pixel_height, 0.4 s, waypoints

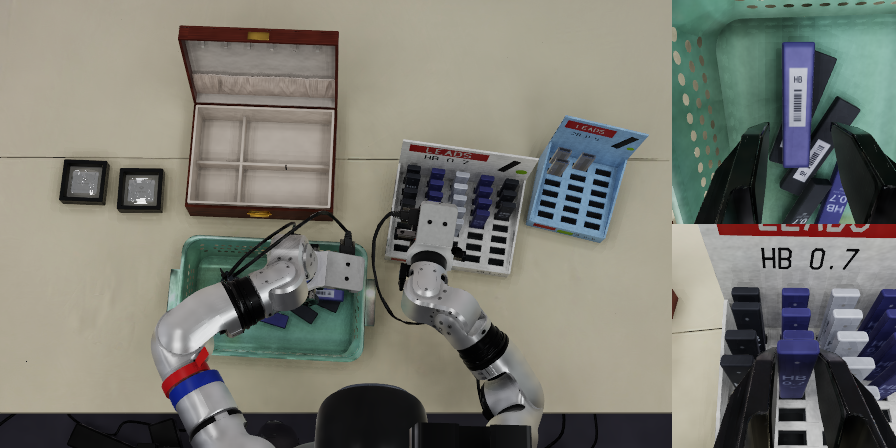R 140 1255 388, 13 44 89, 99 -1 -14, 19. L -34 1315 284, 17 99 -4, -8 -2 -100, 34. Camera 1367, 0 96 28, 100 0 0

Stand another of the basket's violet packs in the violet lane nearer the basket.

R434208109500501499487 L312288039504499499499
